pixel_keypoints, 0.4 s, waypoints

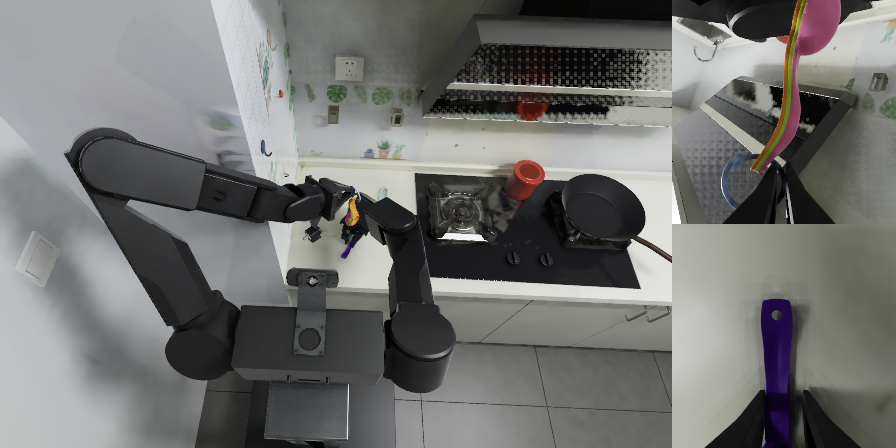R 52 67 1421, -23 79 57, -87 -43 24, 24. L 30 -73 902, 79 -20 59, -60 -46 65, 6. Camera 1271, 1 -51 -86

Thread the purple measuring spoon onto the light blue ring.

R523488499518531501510526498 L470465500511450498516454502
